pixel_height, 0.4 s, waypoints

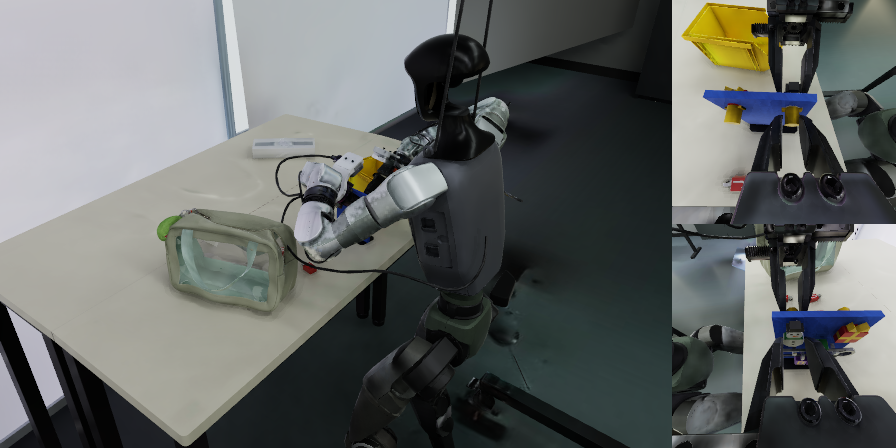R 80 662 1206, -64 46 -61, -69 0 72, 21. L 51 654 1178, 52 67 53, 71 0 -70, 14. Camera 760, 0 52 86, 100 0 0

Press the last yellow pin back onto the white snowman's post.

R368200101499499502487 L359203107500502499486
